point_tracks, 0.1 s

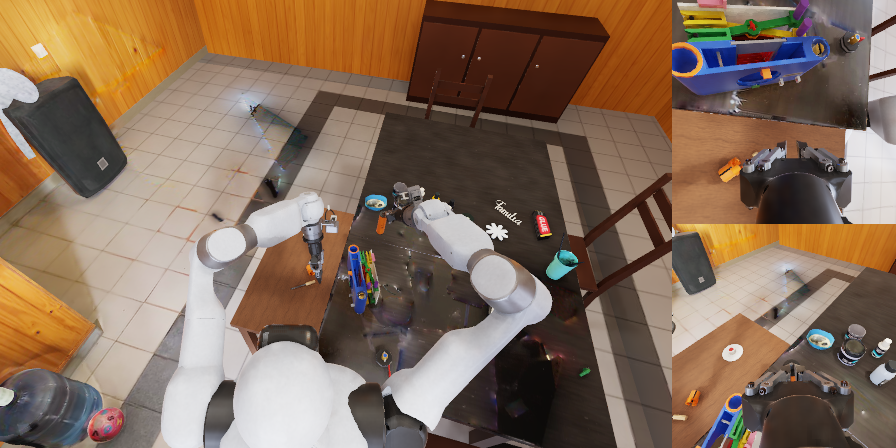R 179 -38 1208, -31 -7 95, 91 -31 28, 8. L -59 204 1203, 10 88 46, -11 47 -88, 17. Camera 1162, 2 -63 -77
0: (401.0, 214.8, 1.094)
1: (381.5, 214.7, 1.204)
2: (388.1, 212.4, 1.212)
10: (315.9, 252.2, 1.147)
11: (319.2, 283.0, 1.187)
12: (320.7, 276.8, 1.219)

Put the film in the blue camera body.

0: (378.1, 226.5, 1.065)
1: (357.6, 227.3, 1.170)
2: (362.1, 224.8, 1.177)
10: (315.9, 252.2, 1.147)
11: (319.1, 283.1, 1.186)
12: (320.8, 276.7, 1.219)
